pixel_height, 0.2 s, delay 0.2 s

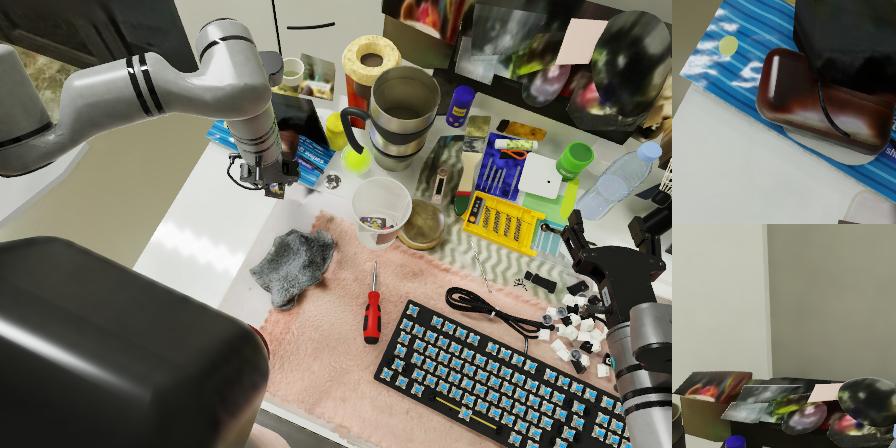R 308 525 229, 12 27 96, 99 1 -13, 64. L -102 696 379, 1 99 12, 100 -1 4, 17. Camera 753, 0 91 41, 100 1 0

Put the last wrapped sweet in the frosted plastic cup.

L299186113505542498483
